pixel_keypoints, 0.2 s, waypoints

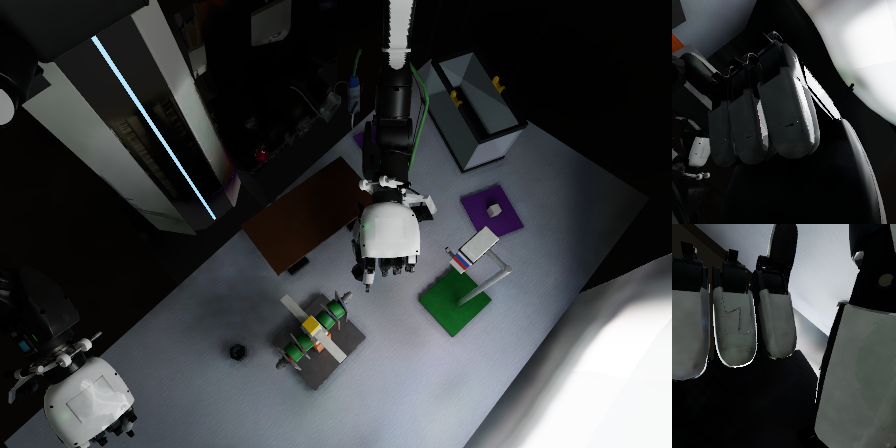R -364 289 669, 8 30 95, -62 -73 28, 46, tips 39 103 69, 40 33 75, 23 74 8, 39 72 -5, 53 72 -17. L 52 81 764, -59 58 55, 16 76 -62, 27, tips 30 -99 71, 31 -46 74, 19 -74 9, 32 -73 -5, 47 -73 -20. Camera 857, 0 -36 -93

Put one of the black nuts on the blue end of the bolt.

R215790500279803499259747501t500498500i500500500 L579507503532577496527563475
